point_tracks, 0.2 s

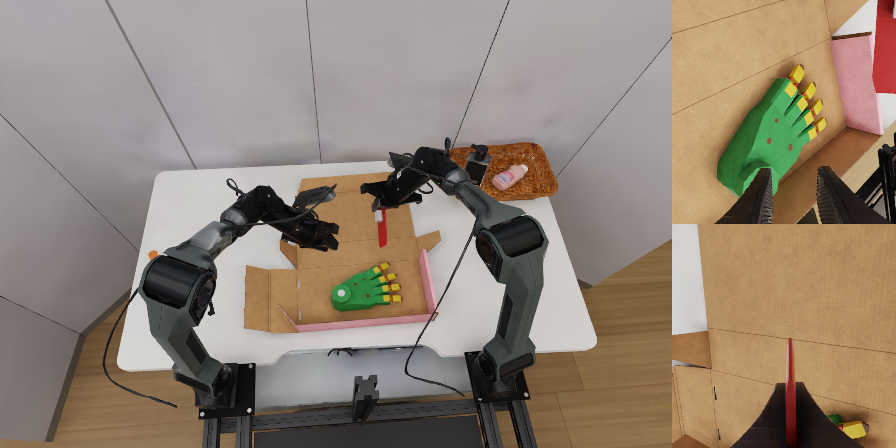R 103 -45 1039, -44 39 81, 90 13 42, 2. L -16 49 972, 64 42 65, 75 -13 -65, 24. Camera 1051, -2 -48 -88
0: (404.0, 183.9, 0.942)
1: (373.1, 205.6, 1.034)
2: (380.5, 206.9, 1.043)
10: (293.5, 223.5, 0.894)
11: (336.1, 243.8, 0.958)
12: (322.3, 245.7, 0.987)

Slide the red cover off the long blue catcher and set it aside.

0: (409.0, 182.9, 0.960)
1: (384.4, 205.4, 1.060)
2: (391.4, 205.9, 1.066)
10: (300.7, 229.5, 0.882)
11: (339.9, 254.9, 0.947)
12: (326.3, 252.6, 0.977)
